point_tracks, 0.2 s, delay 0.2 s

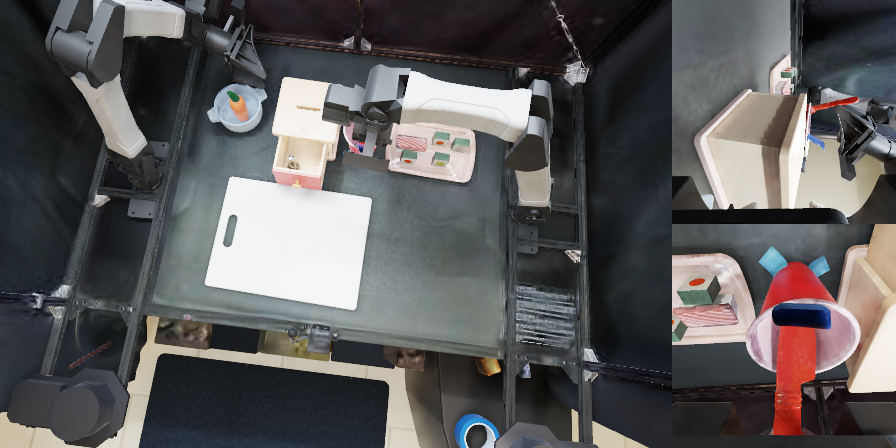R 92 -268 857, 7 -22 97, -98 -21 2, 21. L -178 -337 936, 91 37 17, 25 -16 -96, 45. Camera 954, 1 -23 -97
0: (381.1, 93.8, 0.740)
1: (388.1, 101.2, 0.856)
2: (369.3, 97.2, 0.857)
10: (211.1, 57.7, 0.915)
11: (261.4, 73.2, 0.905)
12: (259.5, 87.3, 0.967)

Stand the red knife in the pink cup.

0: (379.5, 96.5, 0.747)
1: (382.5, 101.8, 0.863)
2: (373.3, 100.1, 0.864)
10: (211.1, 57.7, 0.915)
11: (261.4, 73.2, 0.905)
12: (259.6, 87.2, 0.967)
